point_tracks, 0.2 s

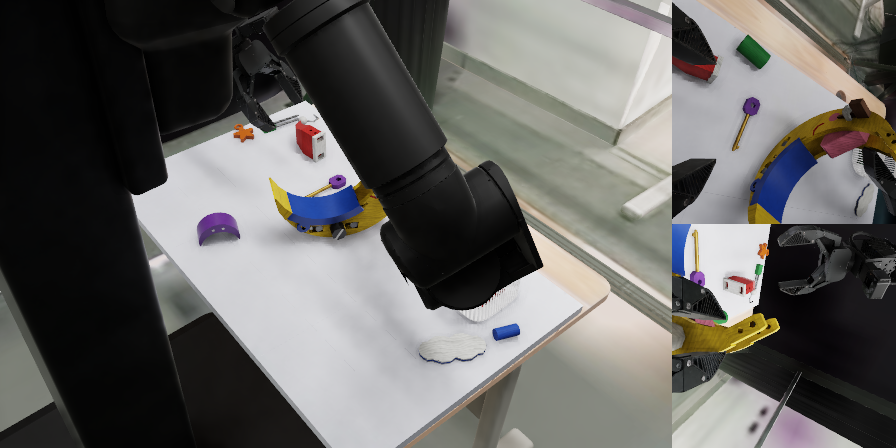R 94 -129 1192, -17 -55 82, 90 -42 -9, 34. L -92 -202 1345, 56 76 32, -49 62 -62, 94. Camera 898, 0 -73 -68
0: (409.2, 183.6, 1.094)
1: (376.8, 155.1, 1.195)
2: (405.5, 141.5, 1.190)
10: (250.8, 67.4, 1.306)
11: (272.0, 135.4, 1.310)
12: (303.5, 104.2, 1.380)

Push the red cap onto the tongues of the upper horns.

0: (409.2, 183.6, 1.094)
1: (385.7, 150.8, 1.193)
2: (396.4, 145.7, 1.191)
10: (259.7, 61.7, 1.334)
11: (272.9, 131.6, 1.335)
12: (311.5, 99.5, 1.409)
